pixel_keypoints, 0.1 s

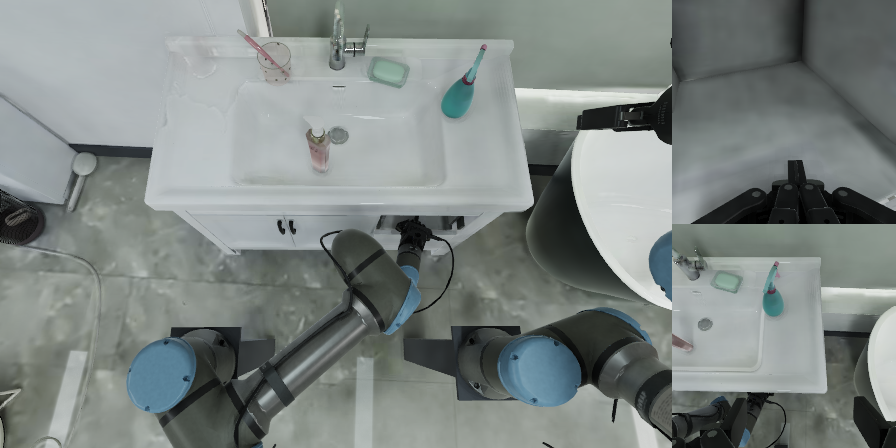R 414 -155 549, -2 -19 98, 100 -3 1, 88. L 290 -18 1304, 29 -63 72, 94 33 -9, 0. Camera 884, 1 -29 -96

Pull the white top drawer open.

L575525503582494502577491502
